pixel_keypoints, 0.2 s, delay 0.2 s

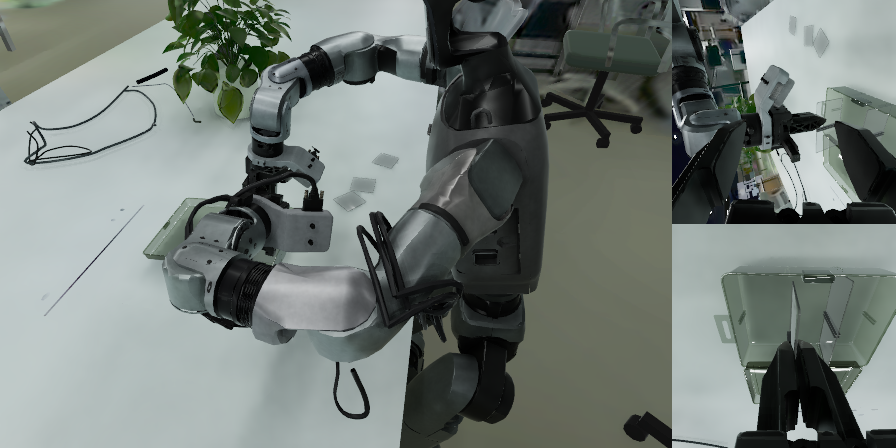R -119 -38 756, -12 74 66, -22 63 -74, 1. L -71 -34 603, 25 -30 92, -14 93 34, 66. Camera 563, 0 -76 -65

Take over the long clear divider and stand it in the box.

R431375498431461497428468502 L410503500445509501451415499
